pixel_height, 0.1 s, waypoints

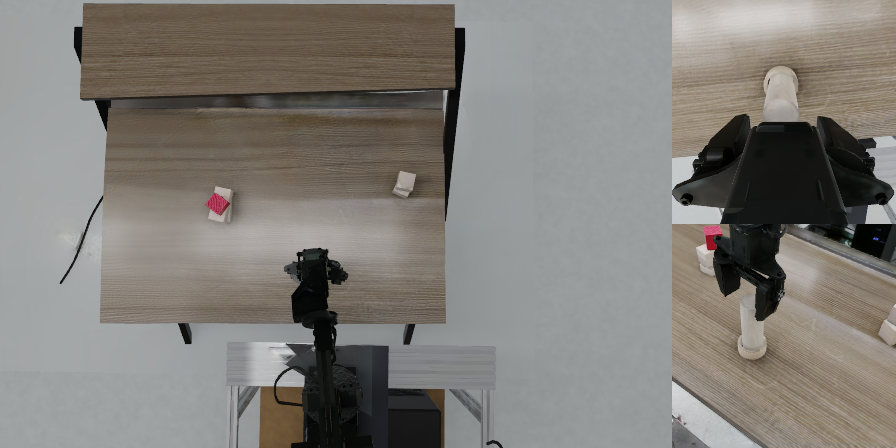R -33 1042 -6, 0 100 -3, 99 -1 -12, 55. Camera 1150, 0 100 7, 100 0 0

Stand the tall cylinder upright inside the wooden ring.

R306284128503497501501
